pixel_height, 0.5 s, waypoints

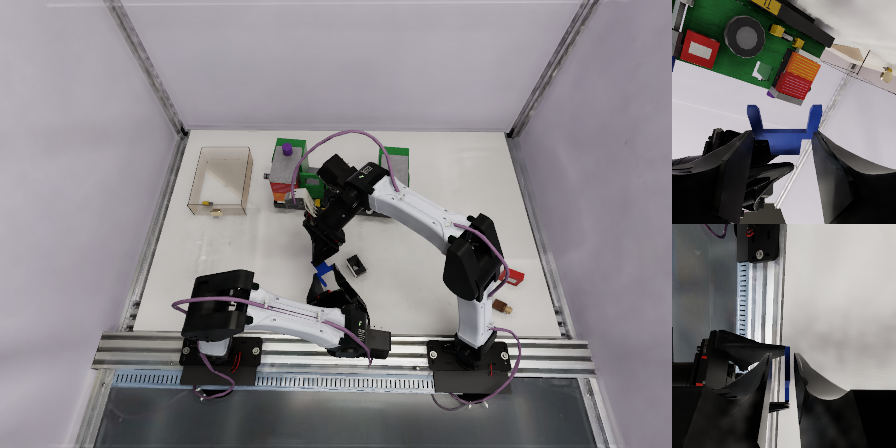R -52 772 356, -68 59 -42, -4 55 83, 19. L -26 809 322, -7 50 86, -85 42 -32, 49. Camera 956, 0 87 50, 100 1 0

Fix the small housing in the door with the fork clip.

R316257182500500500481 L327276147500500500457
